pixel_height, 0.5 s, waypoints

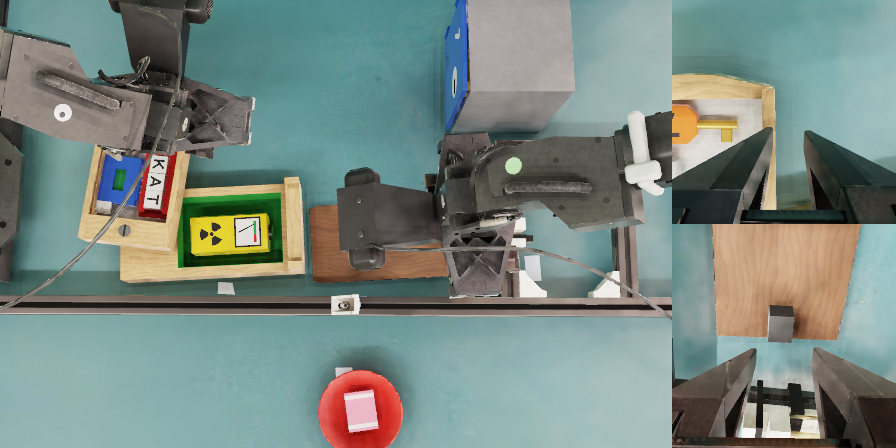R 119 747 129, 0 100 0, -5 0 100, 31. L -158 730 252, 6 93 35, 99 -1 -15, 17. Camera 804, -1 98 18, 100 1 0

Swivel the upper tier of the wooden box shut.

R458228057500500500499 L207122068499520502499
